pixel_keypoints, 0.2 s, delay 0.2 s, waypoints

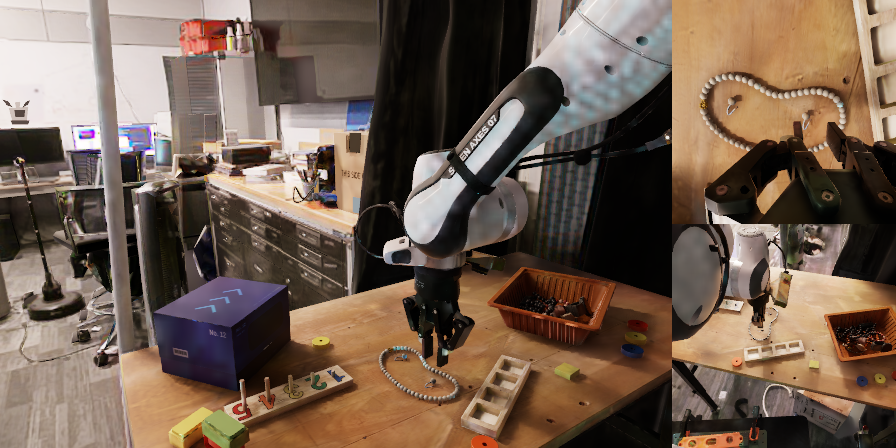R 169 223 756, 4 97 25, 59 18 -79, 25. Camera 466, -3 -97 -25

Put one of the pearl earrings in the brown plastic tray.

R600599501587687504610706499
